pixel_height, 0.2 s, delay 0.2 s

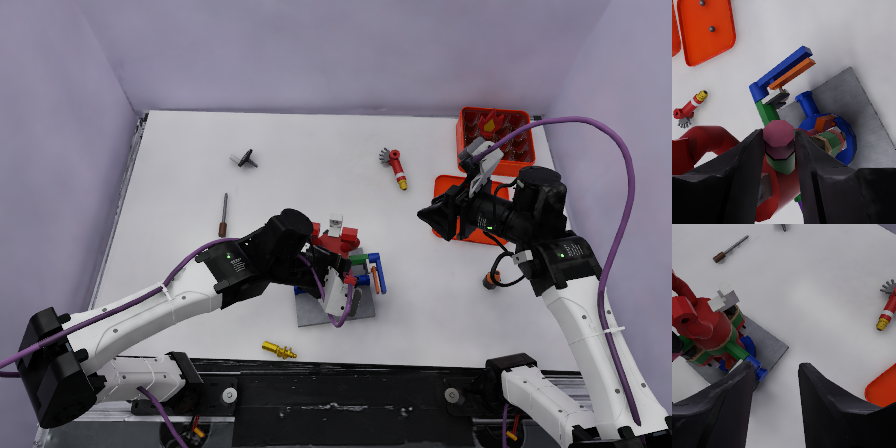R 167 663 429, -72 32 62, 68 12 72, 31. L 19 762 349, 81 58 11, -28 54 -79, 22. Camera 965, 0 86 51, 100 0 0

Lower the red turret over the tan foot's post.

R397232266511458499501 L345275203499506495478
